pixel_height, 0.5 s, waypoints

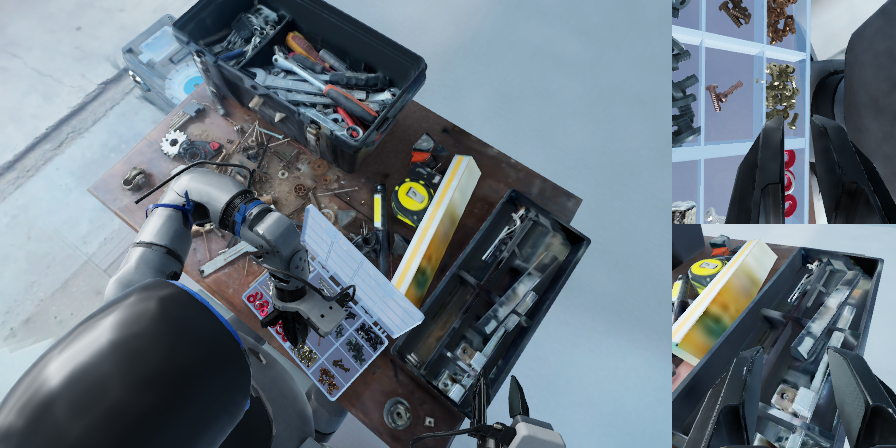R 227 543 -44, 24 33 91, 96 4 -27, 37. L -61 632 10, 7 74 -67, -60 -51 -62, 14. Camera 680, 0 95 32, 100 0 0

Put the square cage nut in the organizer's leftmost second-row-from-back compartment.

R452421079452494508487 L251255075514467493499
